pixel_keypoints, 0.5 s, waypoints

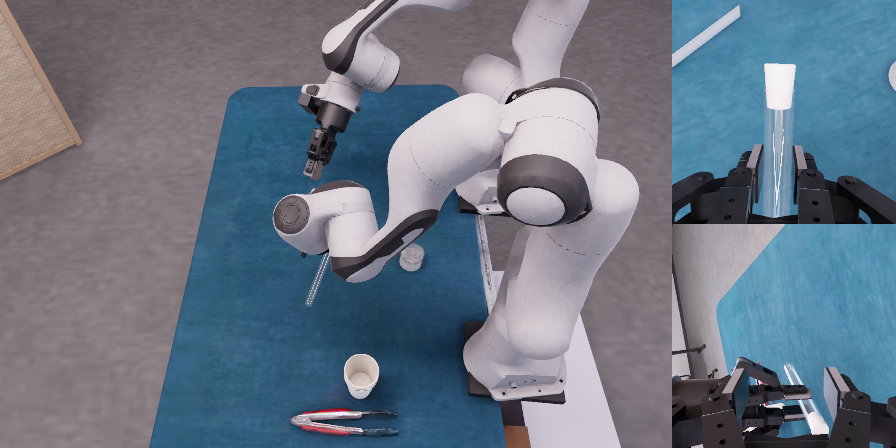R -53 -122 1249, -35 94 3, 21 5 98, 50. L -16 52 1246, 19 21 96, 91 32 -25, 19. Camera 1182, 0 -58 -82

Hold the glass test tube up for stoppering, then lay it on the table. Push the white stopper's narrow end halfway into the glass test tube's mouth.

R488328520468396523475403517 L510495555517530546509525542
